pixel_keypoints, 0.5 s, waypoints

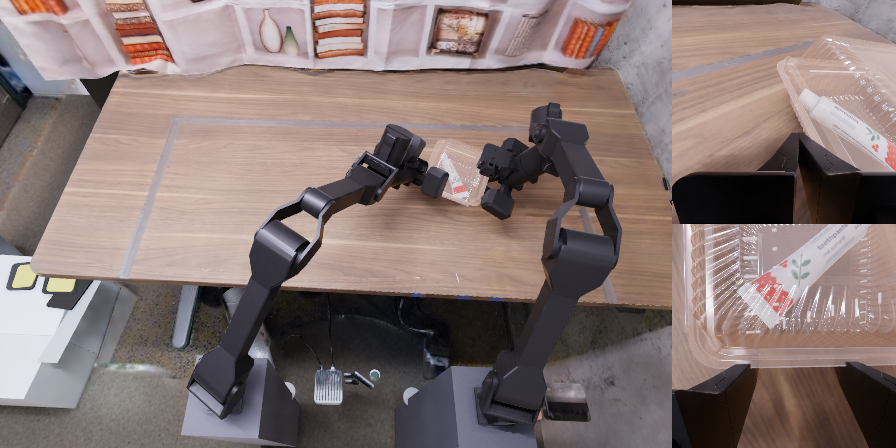R 344 -79 932, -30 28 91, 43 -82 39, 56. L 209 -138 960, 68 -23 70, 70 48 -52, 0. Camera 826, 0 -49 -87

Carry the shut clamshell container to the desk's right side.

R692422507649473505659431507 L568425508600420506593415506
